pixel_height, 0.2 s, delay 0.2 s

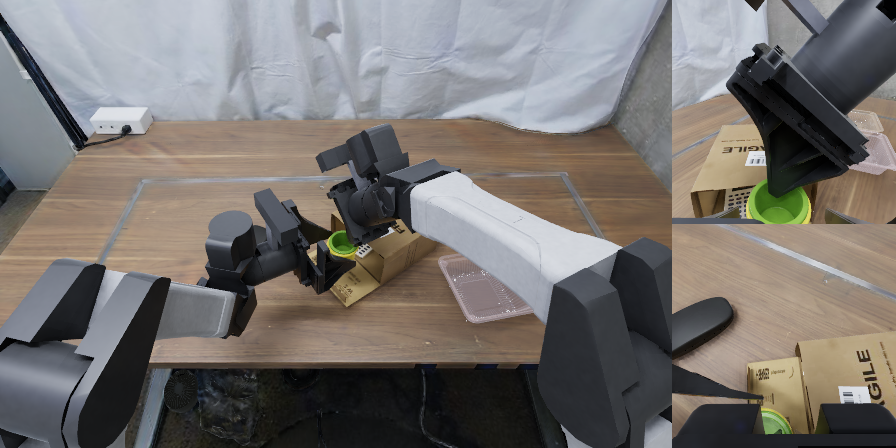R 25 521 458, -35 75 57, 85 0 52, 9. L -4 530 439, 86 7 51, 51 -1 -86, 74. Camera 638, -1 73 69, 100 1 0

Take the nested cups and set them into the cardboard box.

R354239116500500500494 L338250108501500500495
